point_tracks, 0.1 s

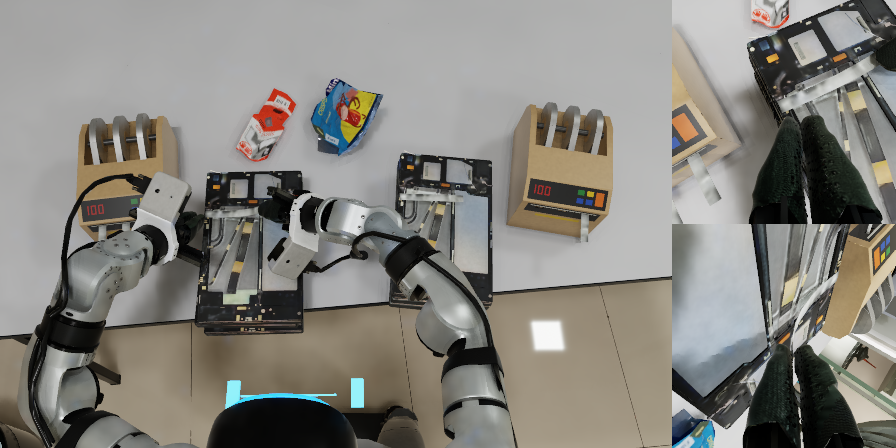R -104 -21 902, -70 -10 71, -65 -31 -69, 0. L -202 -4 862, 27 -29 92, 91 38 -15, 0. Camera 944, 1 -40 -92
0: (321.4, 217.2, 0.817)
1: (271.5, 212.0, 0.909)
2: (261.5, 207.5, 0.895)
10: (148.1, 248.0, 0.751)
11: (200.8, 223.6, 0.860)
12: (188.5, 218.3, 0.863)

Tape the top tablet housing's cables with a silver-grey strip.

0: (325.3, 221.1, 0.827)
1: (274.9, 215.8, 0.918)
2: (265.3, 211.7, 0.904)
10: (148.2, 247.9, 0.751)
11: (200.8, 223.6, 0.860)
12: (188.5, 218.3, 0.863)
